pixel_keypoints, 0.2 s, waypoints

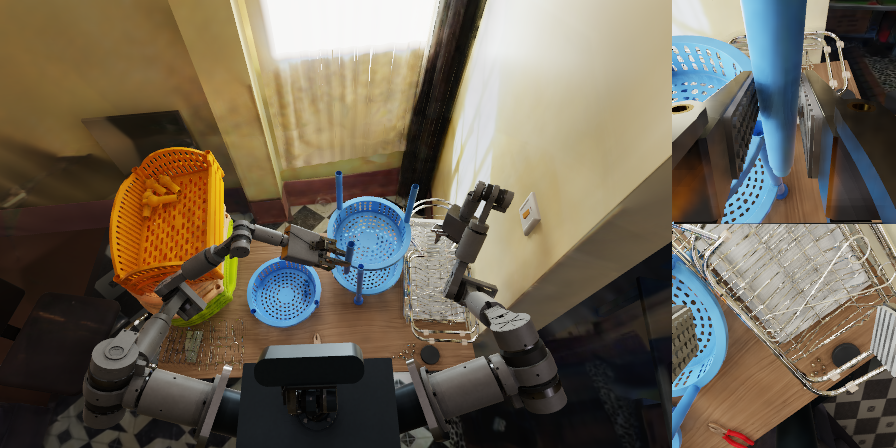R 373 84 1249, 1 54 84, 74 56 -36, 81. L 28 106 1125, 84 29 45, -5 88 -47, 20. Camera 1464, -3 -52 -86

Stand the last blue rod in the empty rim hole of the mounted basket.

R621510500 L486525512522544510521530507
